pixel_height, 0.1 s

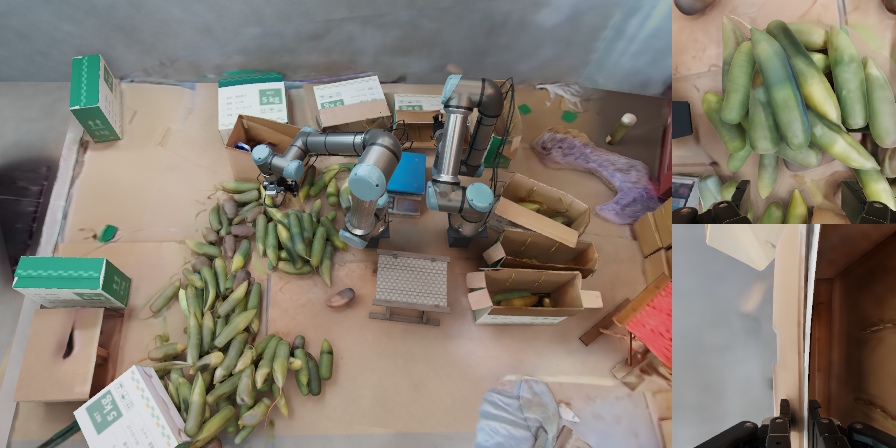R 482 1827 1495, -2 45 89, -1 89 -45, 16. L -213 1738 1019, 20 98 1, -97 20 10, 75. Camera 2039, 0 89 45, 100 0 0

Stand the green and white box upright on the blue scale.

R436115267490501498484 L286195302500500500501
